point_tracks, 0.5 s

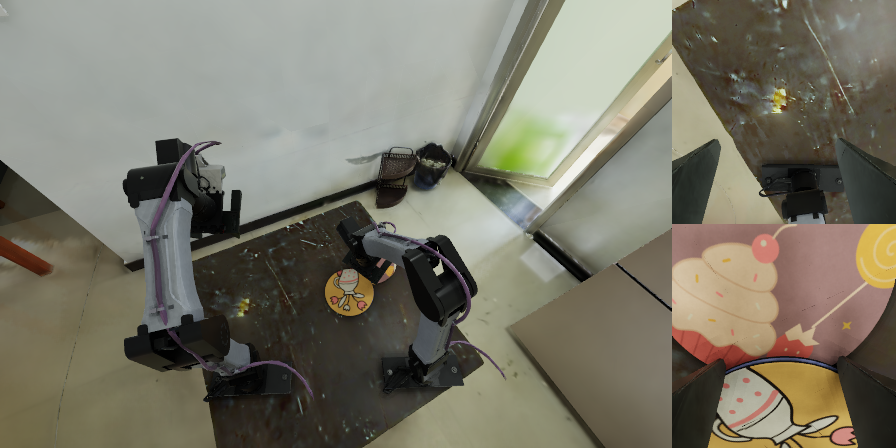R 94 164 891, 24 34 91, 77 50 -40, 85. L -285 21 640, -4 19 98, 100 -2 5, 87. Camera 827, 1 -62 -79
0: (357.9, 265.3, 0.782)
1: (351.6, 263.8, 0.912)
2: (376.7, 281.5, 0.871)
10: (195.0, 222.9, 0.522)
11: (241.1, 232.2, 0.643)
12: (196.2, 233.2, 0.637)

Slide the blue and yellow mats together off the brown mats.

0: (357.7, 265.6, 0.780)
1: (350.8, 264.3, 0.910)
2: (376.3, 282.2, 0.868)
10: (195.0, 222.8, 0.522)
11: (241.1, 232.1, 0.643)
12: (196.2, 233.1, 0.637)
